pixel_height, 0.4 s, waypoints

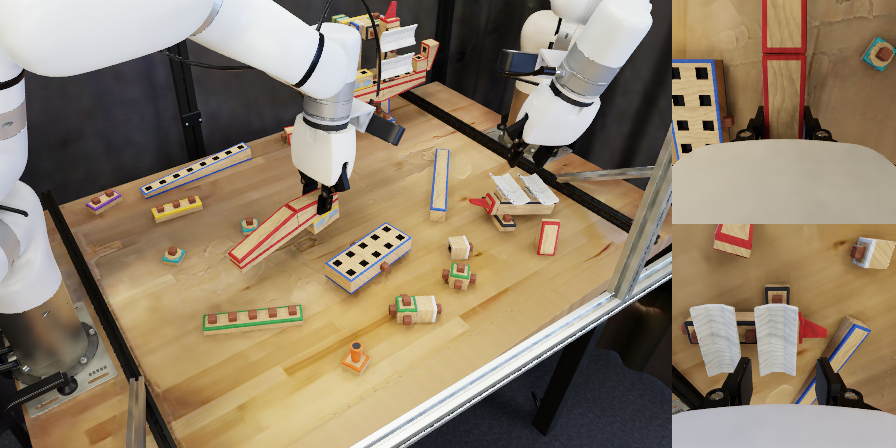R 347 550 849, -22 96 19, -96 -18 -22, 50. L -32 599 782, -11 99 -11, -71 0 71, 31. Camera 700, 0 64 77, 100 0 0

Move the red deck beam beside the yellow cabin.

R525159150500500500501 L257229101507517493469
